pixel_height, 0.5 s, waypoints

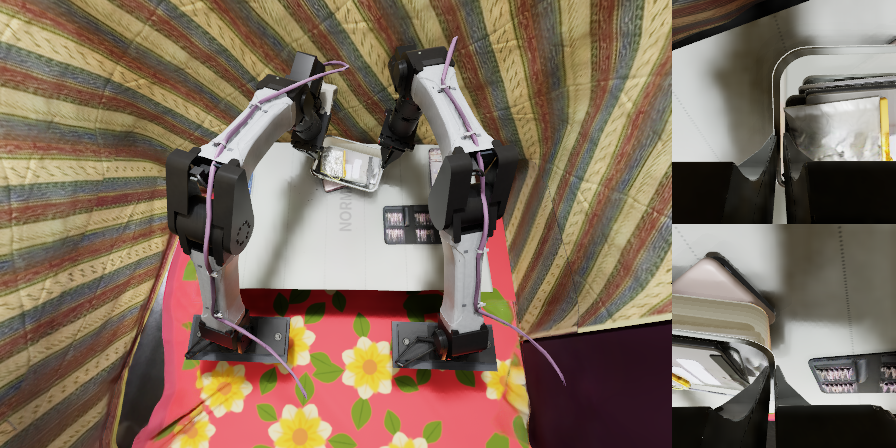R 107 646 365, -15 99 -7, 94 12 -31, 3. L -62 656 396, 21 94 26, 94 -12 -33, 4. Camera 714, -2 95 30, 100 2 0

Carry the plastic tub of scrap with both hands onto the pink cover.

R385164062498502497497 L317153061500500498496
